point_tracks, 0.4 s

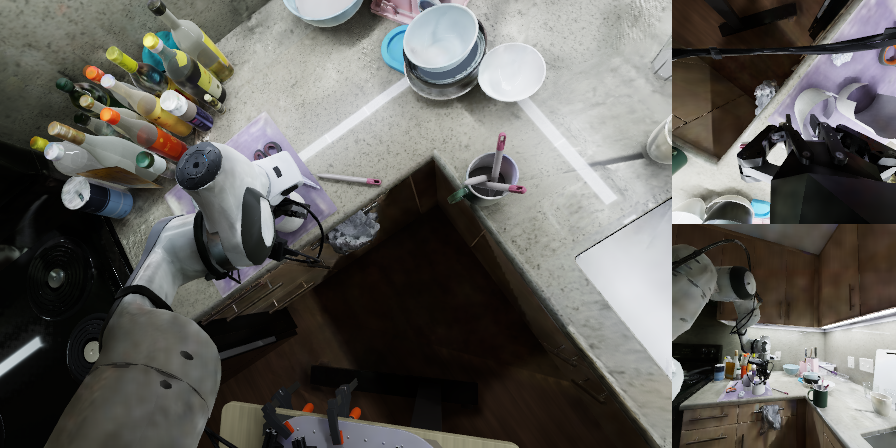R -94 -27 833, 26 15 96, -93 -24 28, 38. Camera 852, -26 -14 -96
0: (268.8, 199.9, 0.719)
1: (304.5, 214.5, 0.825)
2: (280.3, 208.3, 0.842)

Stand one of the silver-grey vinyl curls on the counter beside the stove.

0: (268.1, 200.8, 0.714)
1: (303.9, 215.1, 0.820)
2: (279.9, 208.9, 0.837)
